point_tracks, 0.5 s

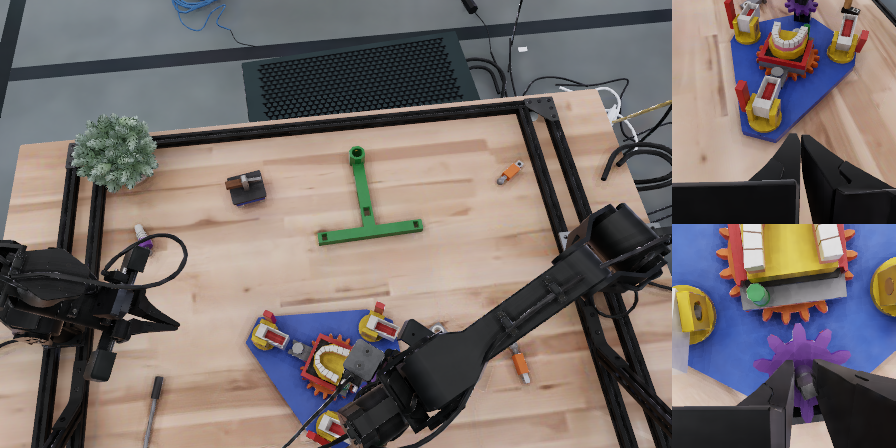R 67 241 773, -21 27 94, 52 -79 34, 11. L -237 145 727, 80 36 49, -15 90 -42, 0. Camera 884, -2 -41 -91
0: (407.2, 385.4, 0.661)
1: (375.2, 392.4, 0.768)
2: (385.0, 374.4, 0.779)
10: (81.8, 302.4, 0.668)
11: (167.4, 333.0, 0.723)
12: (171.4, 319.2, 0.731)

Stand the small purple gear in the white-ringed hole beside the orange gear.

0: (403.5, 384.7, 0.681)
1: (374.0, 388.2, 0.790)
2: (380.5, 376.4, 0.797)
10: (81.7, 302.4, 0.668)
11: (167.4, 332.9, 0.723)
12: (171.4, 319.1, 0.731)
